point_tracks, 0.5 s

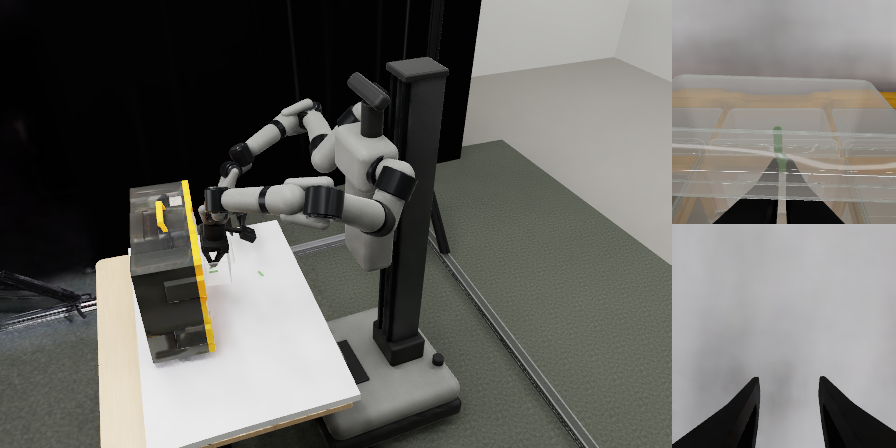R -316 20 1853, 18 94 30, -84 31 -45, 34. L -332 105 1578, -14 84 53, 27 55 -79, 4. Base. Camera 1137, 0 -83 -56
0: (227.6, 194.4, 1.818)
1: (244.3, 227.8, 1.865)
2: (228.8, 233.1, 1.841)
10: (214.4, 225.7, 1.514)
11: (213.8, 265.5, 1.568)
12: (212.8, 260.1, 1.587)
base: (0.000, 0.000, 0.000)

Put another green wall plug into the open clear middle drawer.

0: (227.6, 194.4, 1.817)
1: (243.5, 228.0, 1.864)
2: (229.6, 232.7, 1.842)
10: (214.0, 225.5, 1.514)
11: (213.5, 268.1, 1.558)
12: (211.6, 257.5, 1.596)
